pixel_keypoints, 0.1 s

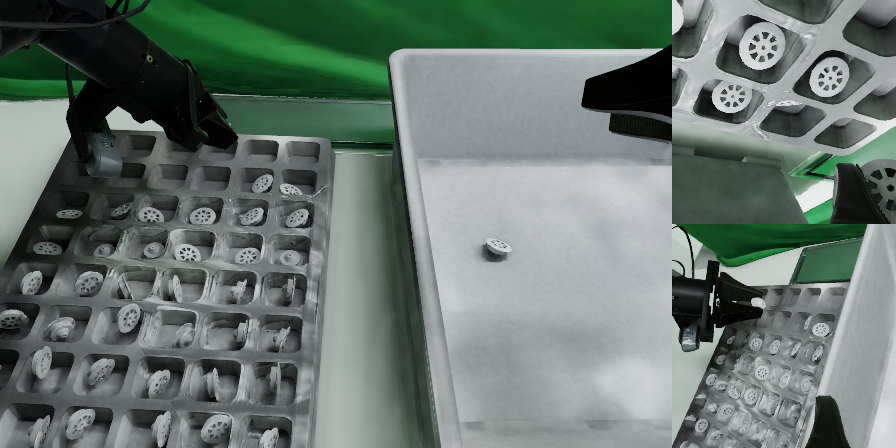R 203 -86 436, -72 -8 69, 67 19 72, 47. L -122 -100 621, 48 32 82, -45 -71 54, 26. Camera 509, 1 -66 -75

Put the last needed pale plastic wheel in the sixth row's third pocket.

R915307501763302498797349505 L286270522365356512374375531
